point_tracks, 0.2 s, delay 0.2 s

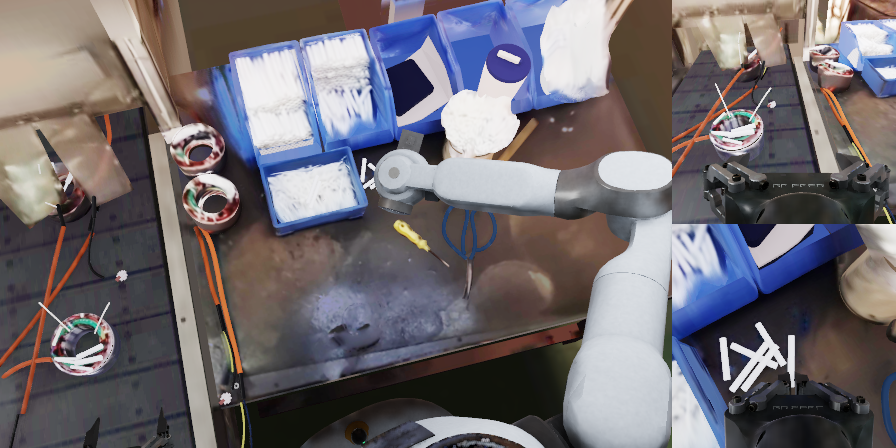R 134 -77 1343, 9 0 100, 96 27 -9, 6. L -339 310 1042, -14 -56 82, 99 -14 7, 102. Camera 1253, 0 -34 -94
0: (399.3, 184.0, 1.224)
1: (393.0, 186.1, 1.344)
2: (404.6, 189.4, 1.342)
10: (120.3, 476.4, 0.943)
11: (167.7, 406.1, 1.046)
12: (93.1, 418.3, 1.038)

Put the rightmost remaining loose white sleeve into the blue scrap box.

0: (399.8, 174.5, 1.178)
1: (394.6, 178.0, 1.299)
2: (404.0, 180.6, 1.297)
